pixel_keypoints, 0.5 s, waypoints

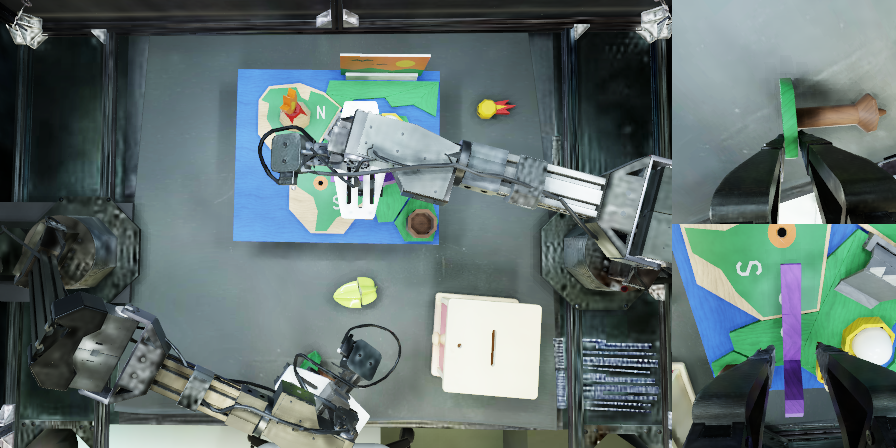R 42 -76 688, 3 5 100, 4 -100 5, 28. L -44 262 785, -17 -9 98, 79 58 20, 6. Camera 861, -2 -5 -100

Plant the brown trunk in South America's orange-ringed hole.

R530403500527445501528402500 L483799423479747435468737436
